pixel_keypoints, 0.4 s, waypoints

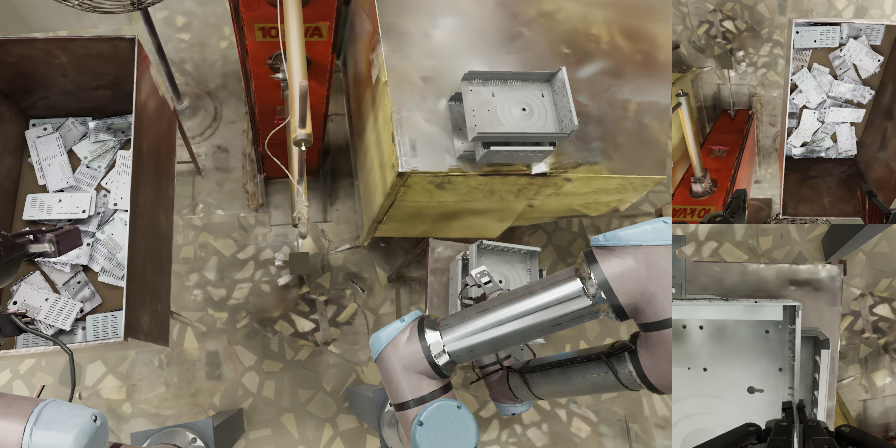R 380 214 1270, -7 10 99, -99 -13 -5, 5. L -403 14 618, -16 -19 97, -98 12 -14, 88. Camera 1165, 9 -30 -95

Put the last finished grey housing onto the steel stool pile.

R654621508640617507633615507 L150550500156523499245508500
